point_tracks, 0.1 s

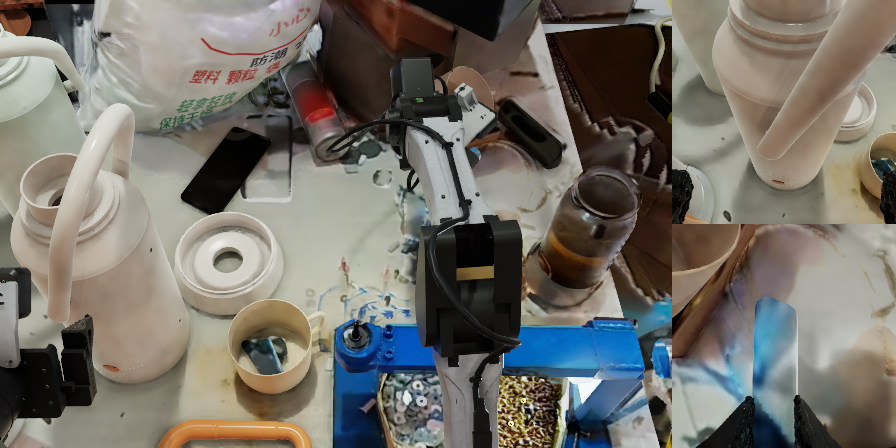R 178 -84 1037, 43 15 89, 68 59 -43, 20. L -281 98 638, -2 -39 92, 100 -1 2, 94. Camera 886, 0 -57 -82
0: (429.2, 149.6, 0.930)
1: (443.5, 161.5, 1.045)
2: (463.6, 176.3, 1.028)
10: (-24.3, 412.3, 0.527)
11: (96.7, 328.7, 0.639)
12: (-26.5, 329.9, 0.637)

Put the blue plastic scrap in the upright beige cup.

0: (430.8, 139.4, 0.903)
1: (445.8, 151.0, 1.018)
2: (463.6, 164.7, 1.004)
10: (-24.2, 412.4, 0.527)
11: (96.8, 328.7, 0.639)
12: (-26.4, 329.8, 0.636)
